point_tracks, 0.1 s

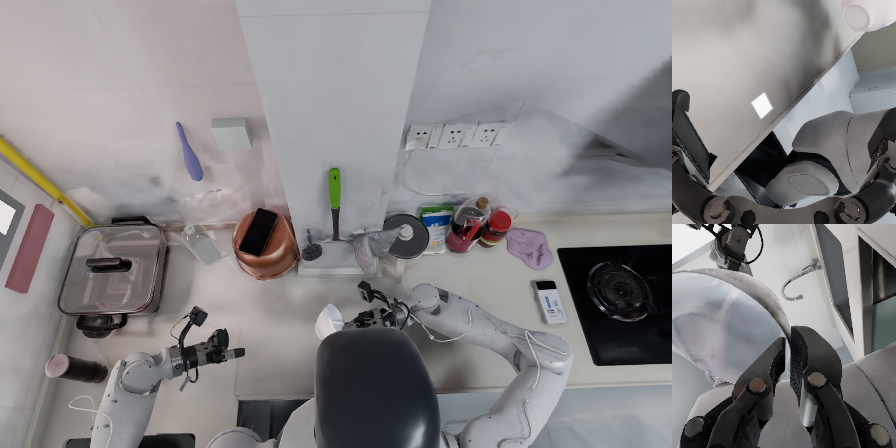R 26 307 1083, -95 31 3, 26 73 64, 3. L -270 330 1042, 84 -12 53, 54 0 -84, 120. Camera 1307, -1 -46 -89
0: (385.1, 318.2, 1.079)
1: (344.2, 328.8, 1.076)
2: (346.2, 333.1, 1.090)
10: (192.8, 356.9, 0.978)
11: (246.6, 350.9, 0.983)
12: (230.4, 337.3, 1.101)

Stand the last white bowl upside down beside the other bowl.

0: (376.0, 321.5, 1.083)
1: (335.1, 330.7, 1.069)
2: (336.2, 335.1, 1.080)
10: (204.4, 356.1, 0.982)
11: (256.5, 349.9, 0.973)
12: (243.5, 333.8, 1.098)
